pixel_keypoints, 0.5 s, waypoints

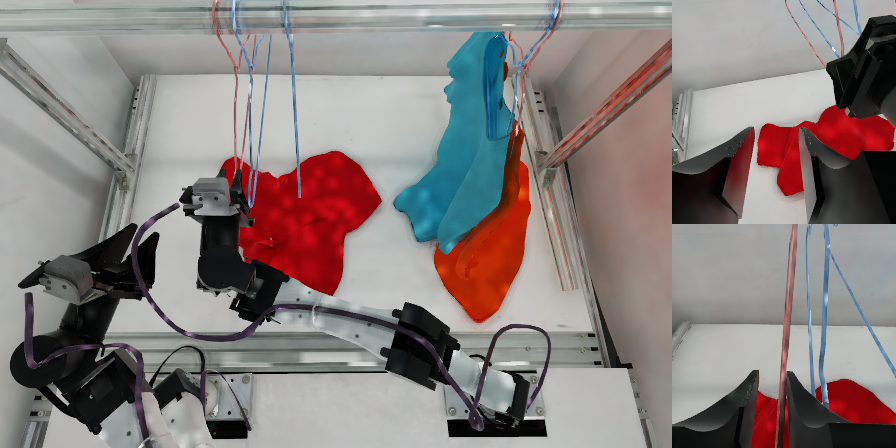R -179 -81 660, -1 -97 24, 100 0 2, 22. L -306 21 601, 29 -93 21, 96 28 -8, 37. Camera 900, 1 -35 -94

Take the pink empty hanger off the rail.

R392529501383425499405425500 L271634500319527500287513500
